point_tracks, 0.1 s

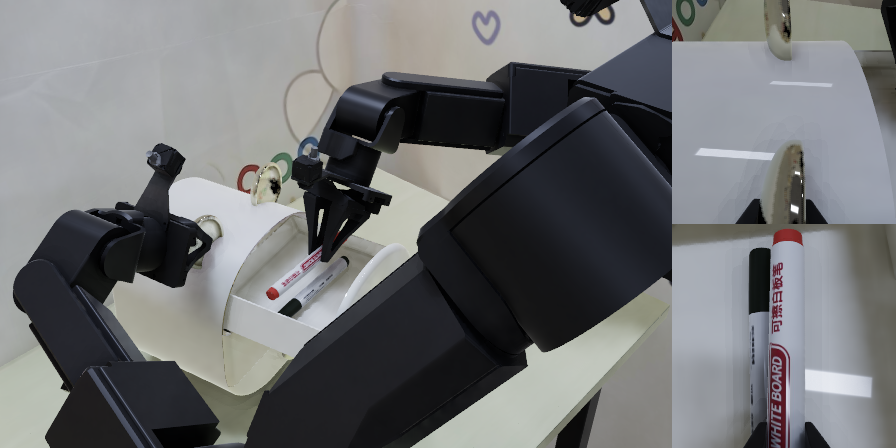R -18 31 1024, -33 94 10, -81 -34 48, 15. L -158 20 973, 46 -1 89, 85 30 -43, 17. Camera 814, 0 -82 -57
0: (355.1, 155.3, 1.012)
1: (333.0, 255.2, 1.015)
2: (309.8, 244.9, 1.032)
10: (126.0, 245.1, 0.866)
11: (210.2, 246.4, 0.965)
12: (185.0, 236.4, 0.981)

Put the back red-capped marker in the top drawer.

0: (351.4, 163.2, 1.017)
1: (325.2, 260.6, 1.024)
2: (311.9, 254.7, 1.034)
10: (126.0, 245.1, 0.866)
11: (206.6, 244.9, 0.967)
12: (188.5, 237.8, 0.979)
